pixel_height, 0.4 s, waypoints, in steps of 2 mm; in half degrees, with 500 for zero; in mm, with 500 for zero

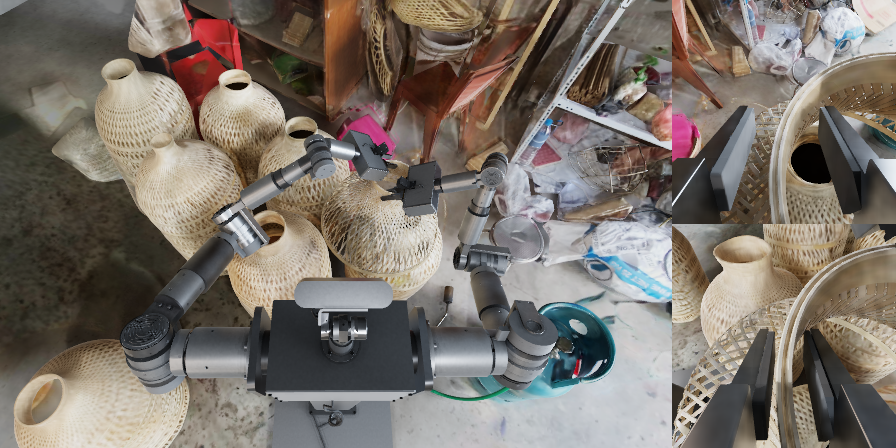R 170 894 603, -80 58 18, 23 1 97, 13. L 192 885 723, 77 57 29, 35 0 -94, 31. Camera 1736, 2 87 49, 100 -2 0

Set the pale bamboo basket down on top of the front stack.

R386195421500500500487 L390157438500500500540
